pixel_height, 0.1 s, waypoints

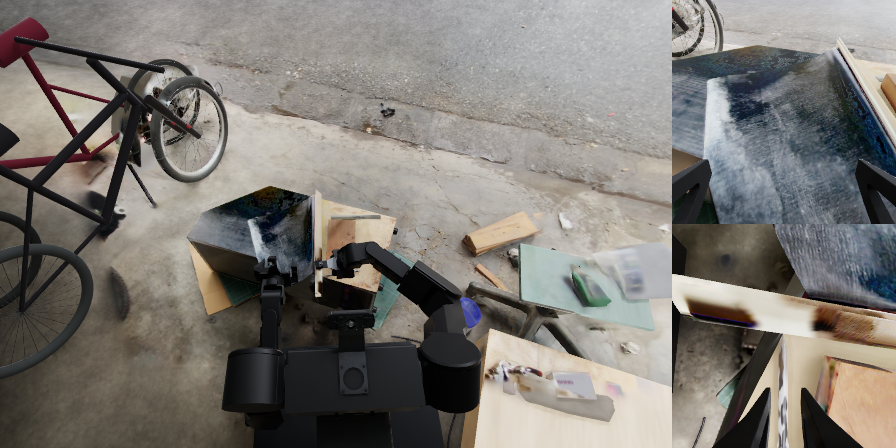R -13 1180 525, -38 92 8, -17 -16 97, 20. L -211 1146 547, -2 34 94, 100 0 2, 99. Camera 1225, 0 85 52, 100 1 0

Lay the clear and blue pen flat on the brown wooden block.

R335272033500500499502 L278262079500500500499
